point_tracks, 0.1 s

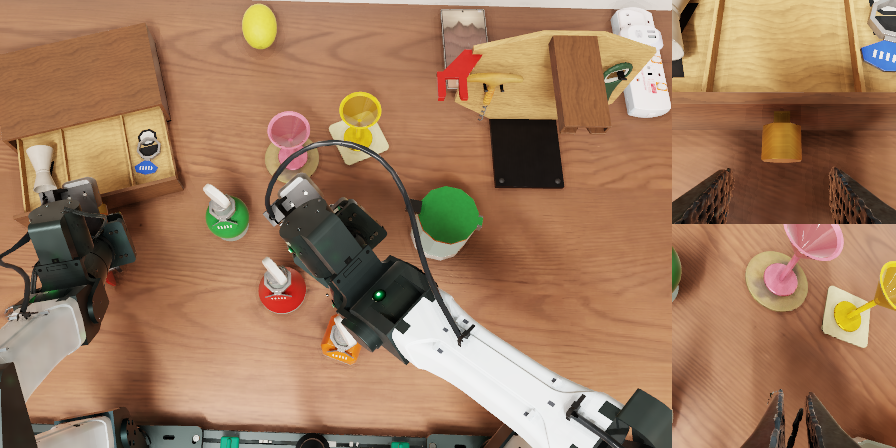R -11 -11 769, -19 -43 88, 71 -68 -18, 11. L -353 1 873, -20 -41 89, 96 -26 9, 50. Camera 869, 0 -32 -95
0: (346.0, 259.2, 0.663)
1: (319.3, 223.3, 0.772)
2: (335.5, 207.4, 0.766)
10: (87.3, 262.2, 0.767)
11: (125.2, 218.7, 0.877)
12: (78.6, 230.7, 0.870)

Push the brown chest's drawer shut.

0: (373.0, 277.2, 0.690)
1: (354.0, 228.5, 0.794)
2: (364.5, 219.1, 0.788)
10: (87.3, 262.2, 0.767)
11: (125.2, 218.7, 0.877)
12: (78.7, 230.7, 0.870)
